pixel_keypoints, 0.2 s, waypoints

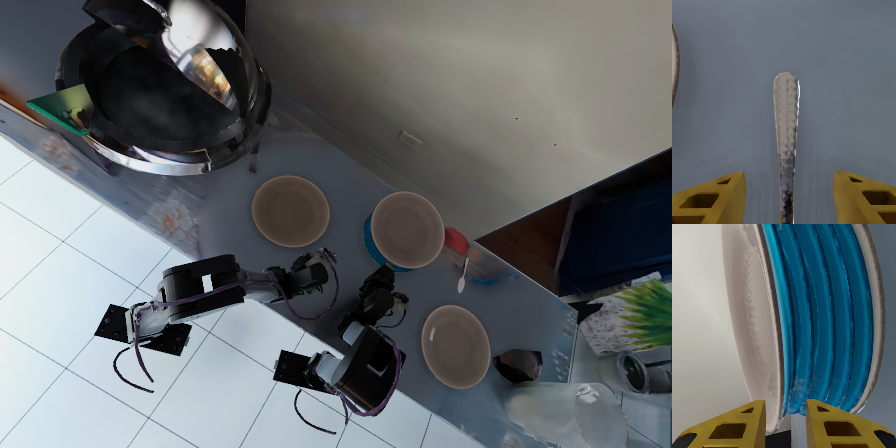R 151 136 995, 43 -61 67, -41 53 74, 16. L -56 131 1017, 37 -19 91, 63 77 -10, 40. Camera 988, 28 -36 -89

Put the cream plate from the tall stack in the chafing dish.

R536609505554560500546569507 L462580448488573454474545452
